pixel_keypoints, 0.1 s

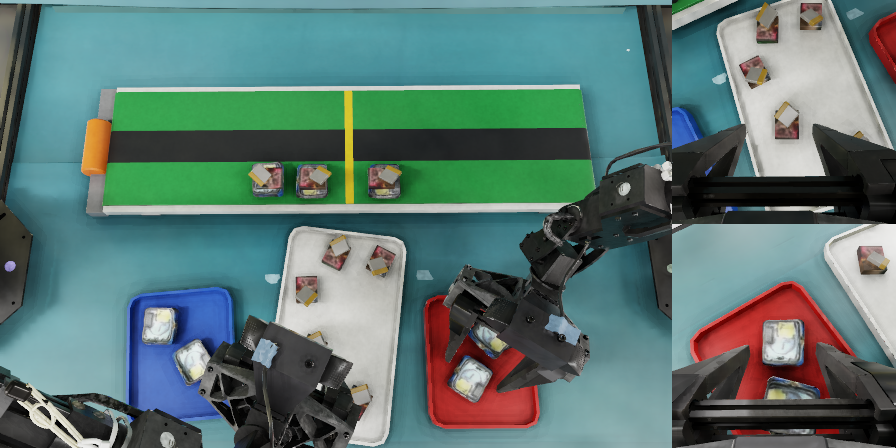R 162 165 641, -39 78 48, -84 -52 15, 56. L -38 144 616, 24 -34 91, 91 41 -9, 60. Camera 685, 0 -28 -96

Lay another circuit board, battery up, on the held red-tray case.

R700601502672745501610687502 L430806486506719485436670489
